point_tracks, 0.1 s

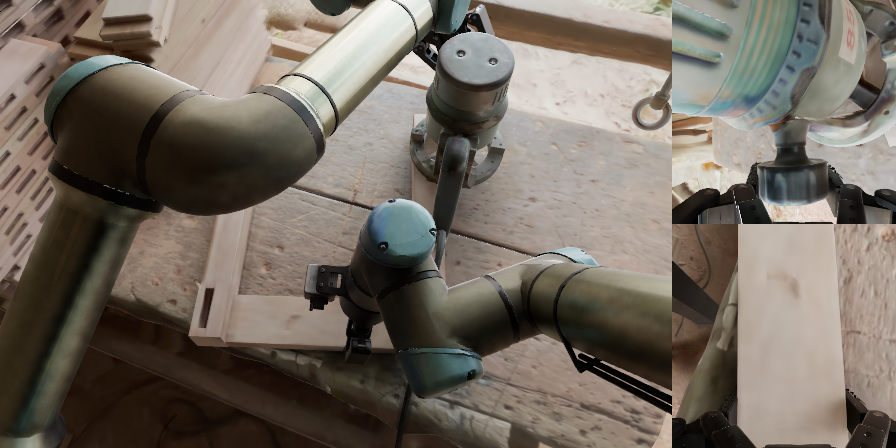R 26 157 790, -13 47 87, 9 -87 48, 80. L 238 -261 865, 65 65 39, -61 13 78, 53. Camera 768, -8 -52 -85
0: (367.4, 298.4, 0.686)
1: (350.5, 356.7, 0.766)
2: (355.2, 294.8, 0.815)
10: (435.4, 13.8, 0.818)
11: (458.5, 78.8, 0.894)
12: (493.7, 63.0, 0.837)

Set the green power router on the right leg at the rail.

0: (365.6, 299.1, 0.683)
1: (349.6, 343.8, 0.773)
2: (352.5, 306.7, 0.802)
10: (435.9, 16.1, 0.816)
11: (468.2, 77.1, 0.876)
12: (484.0, 70.1, 0.850)
